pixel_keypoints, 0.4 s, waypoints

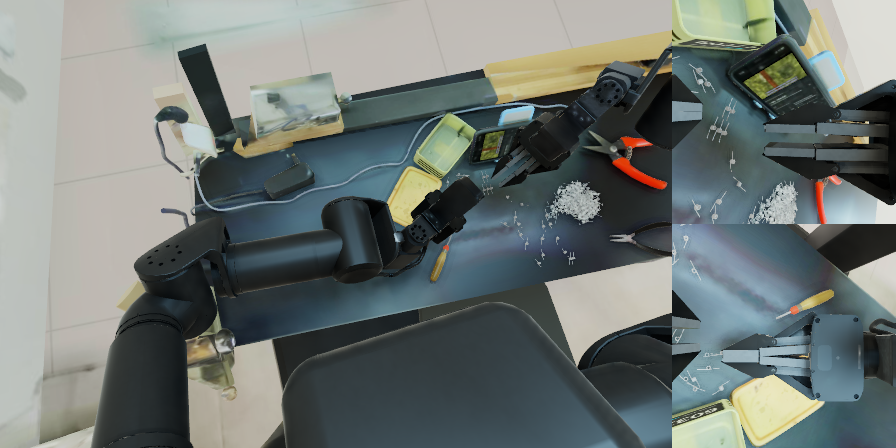R 309 -88 685, -39 50 78, -63 -76 17, 11. L 250 -55 734, 68 -43 60, 63 76 -17, 0. Camera 748, 0 -21 -98

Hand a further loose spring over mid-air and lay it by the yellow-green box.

R729351489677428491667413490 L587495533624466530613448533
